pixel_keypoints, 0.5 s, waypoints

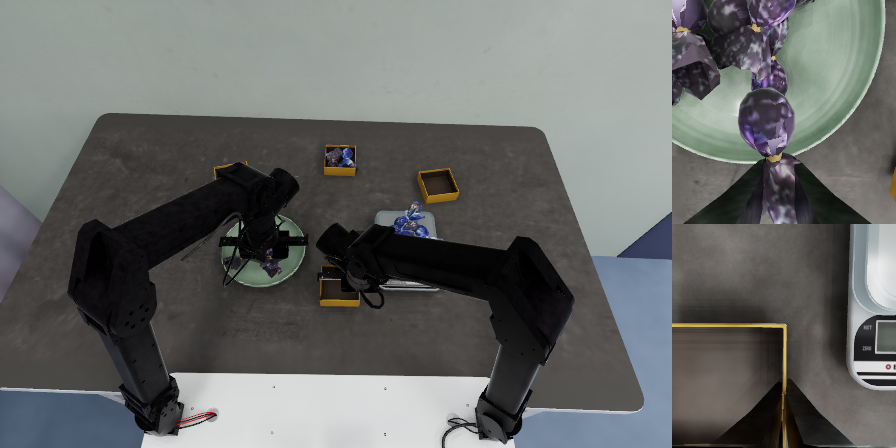R 50 129 854, 1 31 95, 100 1 -1, 2. L -140 77 830, -1 56 83, 100 0 2, 17. Camera 827, 0 -55 -83

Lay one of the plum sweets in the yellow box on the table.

R525578517519593515526593515 L426508500440554500428555500
